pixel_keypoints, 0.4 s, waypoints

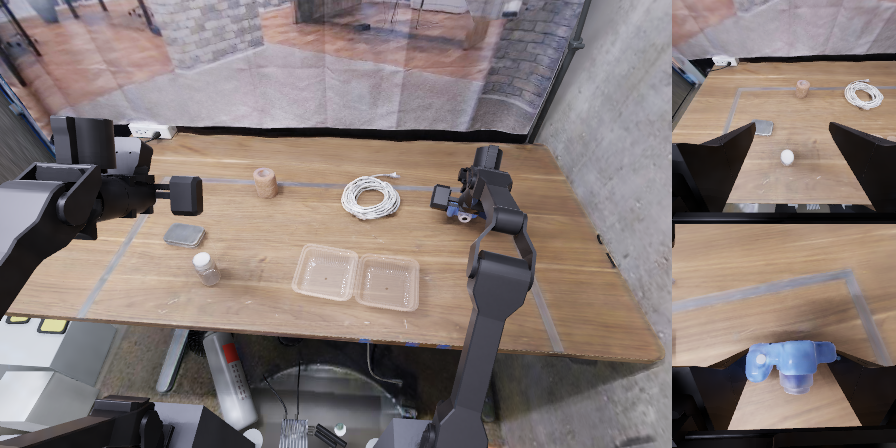R 348 -40 907, 14 16 98, 96 22 -18, 78. L -303 -59 593, 5 -18 98, 100 5 -4, 86. Camera 702, 0 -65 -76

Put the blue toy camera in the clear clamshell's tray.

R627457393605471404628478411 L287461500361453500304449500
